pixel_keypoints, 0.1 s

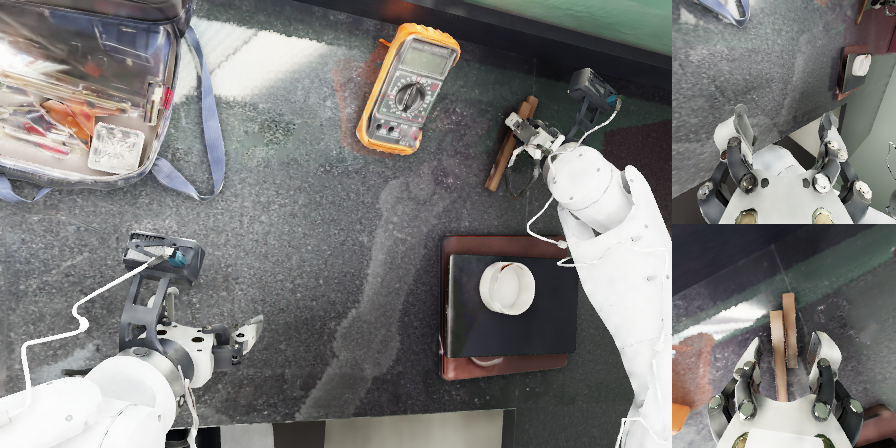R 306 -152 1041, -13 -49 86, 80 46 38, 64. L -133 103 715, 23 -27 93, 97 13 -20, 89. Camera 840, 42 0 -91

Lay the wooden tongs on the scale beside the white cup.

R715403509669344511699377505 L329717500429651499333626500
